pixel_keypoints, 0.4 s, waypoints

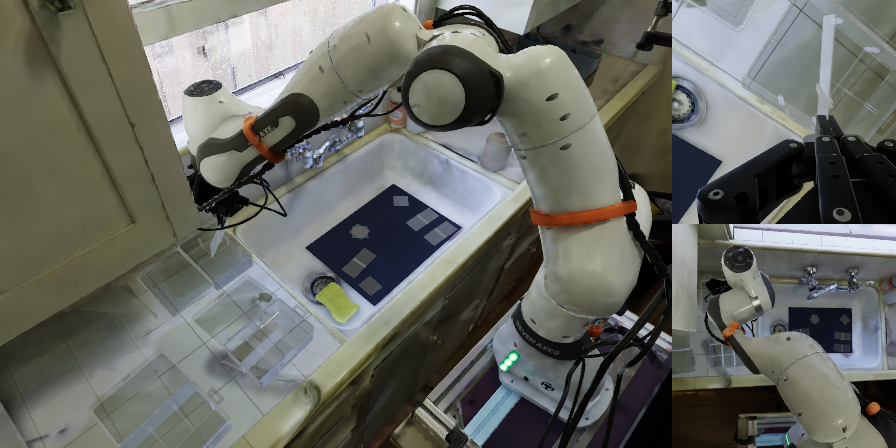R -269 -7 1012, -9 68 72, -98 -18 5, 1. Camera 868, 0 -69 -73

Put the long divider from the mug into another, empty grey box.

R367442528378497527374496527
